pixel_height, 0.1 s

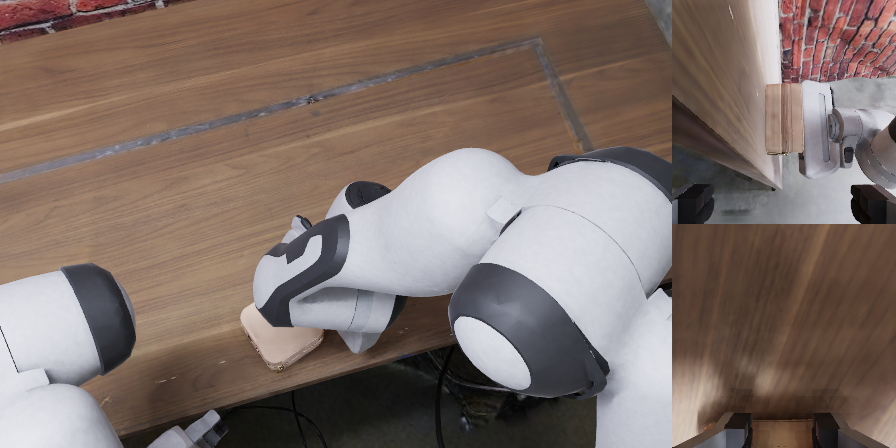R -26 1104 345, -25 95 -19, 57 -2 -82, 33. L -170 1102 174, 70 1 71, 2 -100 -1, 78. Camera 1127, 0 92 40, 100 0 0

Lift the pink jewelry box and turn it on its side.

R299323025502487500501 L221425025499501498500
